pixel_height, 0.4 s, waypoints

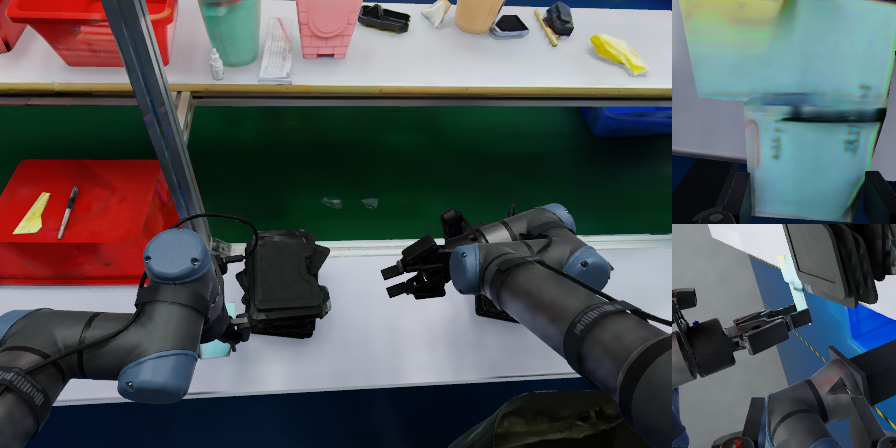R 140 683 378, -93 27 -26, 33 92 -22, 42. L -163 776 287, 0 100 0, 98 0 21, 56. Camera 904, 5 81 59, 100 -6 0

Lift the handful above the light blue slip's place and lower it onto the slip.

R381288218502497514499 L216348127500500500459
